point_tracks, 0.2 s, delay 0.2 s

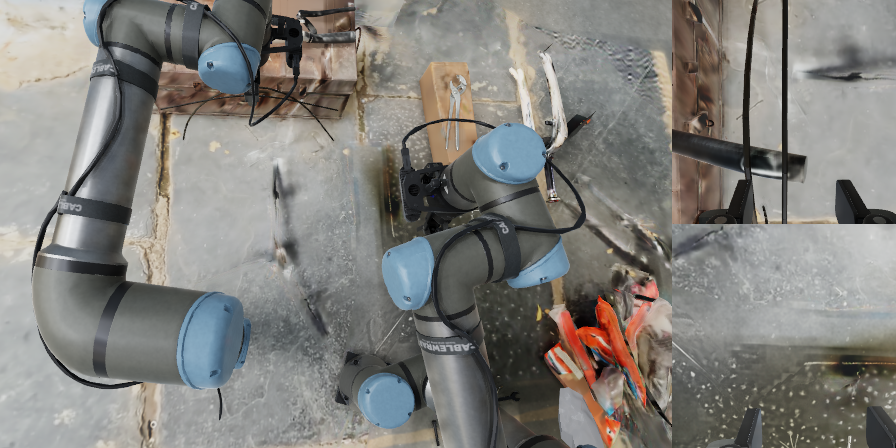R 166 -22 760, -16 20 97, -10 -98 18, 60. L -177 -289 817, -16 21 96, 8 98 -19, 49. Camera 1131, 16 -20 -97
0: (447.7, 196.5, 0.644)
1: (423.5, 232.7, 0.752)
2: (417.9, 193.1, 0.767)
10: (249.0, 50.5, 0.701)
11: (252.7, 101.8, 0.810)
12: (251.3, 72.0, 0.824)

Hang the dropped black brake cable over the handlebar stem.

0: (447.6, 196.4, 0.643)
1: (423.4, 232.7, 0.752)
2: (417.8, 193.1, 0.767)
10: (248.7, 50.1, 0.698)
11: (252.5, 104.2, 0.806)
12: (250.9, 69.5, 0.821)
